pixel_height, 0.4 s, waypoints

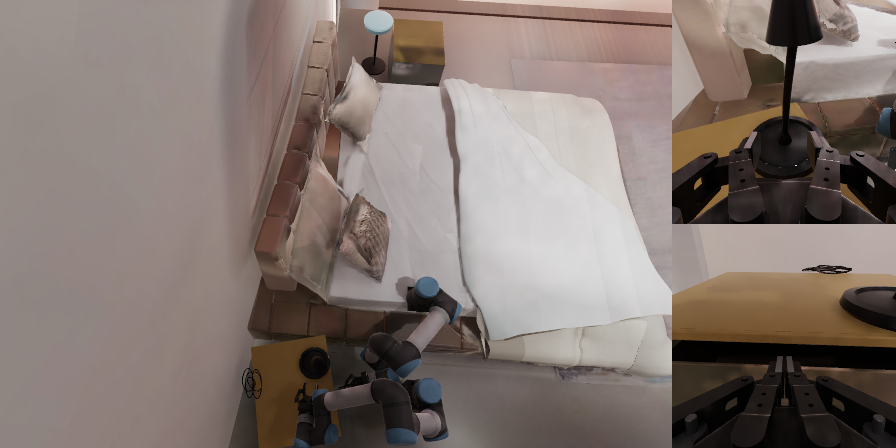R 63 2379 267, -94 27 -23, -23 0 97, 1. L -92 2203 261, 9 42 90, 99 7 -13, 43. Camera 2716, 1 89 46, 100 -1 0

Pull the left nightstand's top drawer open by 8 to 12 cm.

R338392328500500500499 L311387513500500500499
